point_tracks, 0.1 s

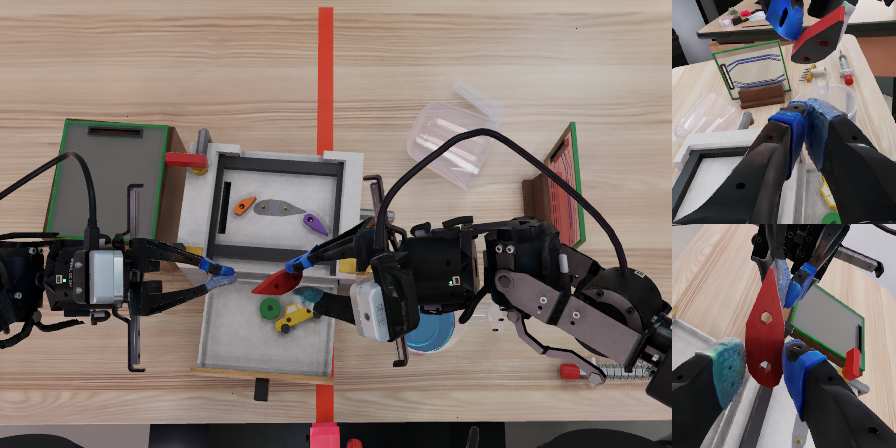R -36 50 670, -95 9 29, -16 -96 -24, 18. L -96 47 687, 100 -2 1, 2 100 -7, 0. Camera 896, 0 -29 -96
0: (430.5, 271.7, 0.636)
1: (298.4, 301.6, 0.675)
2: (290.8, 260.2, 0.666)
10: (94.2, 278.5, 0.686)
11: (228.5, 287.1, 0.686)
12: (228.3, 264.7, 0.688)

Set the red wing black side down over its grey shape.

0: (426.4, 275.9, 0.642)
1: (293.2, 303.6, 0.674)
2: (286.7, 276.7, 0.665)
10: (71.6, 323.3, 0.679)
11: (207.3, 343.4, 0.672)
12: (205.5, 286.5, 0.681)
